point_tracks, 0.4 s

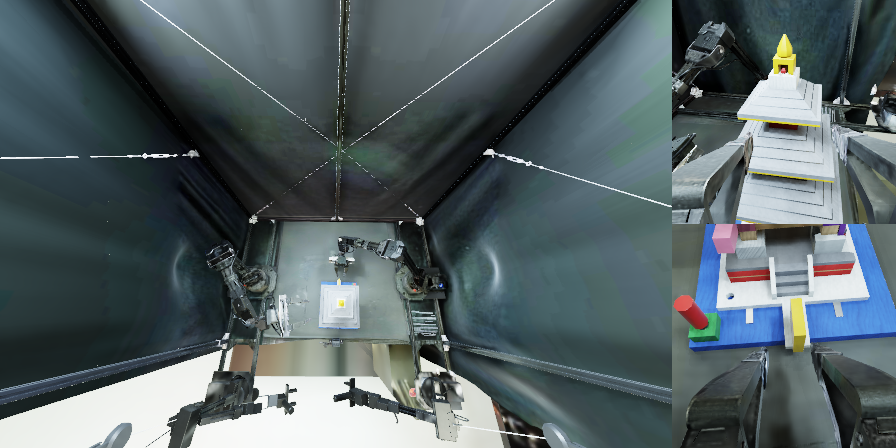R 30 308 1151, -4 99 13, -100 -4 2, 30. L -114 351 775, 98 -14 12, 18 87 -46, 60. Camera 1234, 1 -43 -90
0: (341.9, 255.7, 1.135)
1: (345.2, 275.2, 1.151)
2: (336.9, 274.7, 1.152)
10: (277.8, 316.2, 0.760)
11: (309.0, 321.2, 0.756)
12: (306.8, 300.1, 0.793)

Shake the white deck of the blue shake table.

0: (340.0, 255.7, 1.127)
1: (343.6, 275.0, 1.147)
2: (335.1, 274.7, 1.147)
10: (277.8, 316.2, 0.760)
11: (309.0, 321.3, 0.756)
12: (306.8, 300.1, 0.793)
